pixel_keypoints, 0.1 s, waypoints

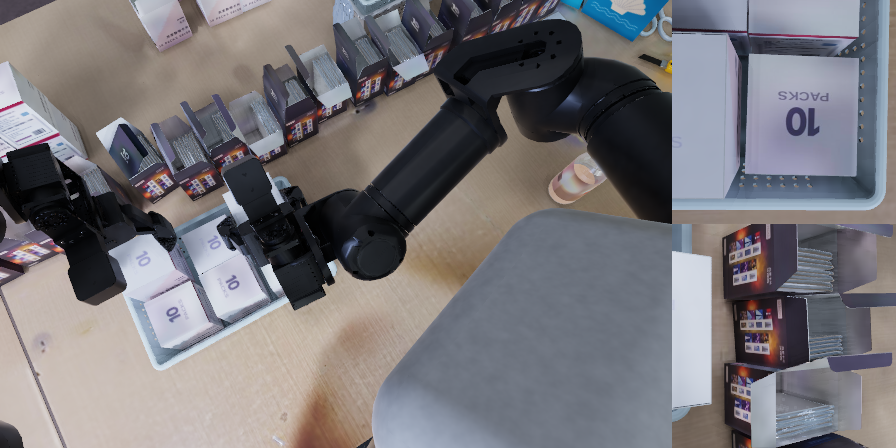R -133 -33 759, -32 -34 88, 88 -46 15, 83. L -308 63 735, 8 44 90, -87 47 -15, 83. Camera 882, 0 -30 -95

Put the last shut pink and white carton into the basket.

R439515530401497528448460525 L279520528290585524342545522
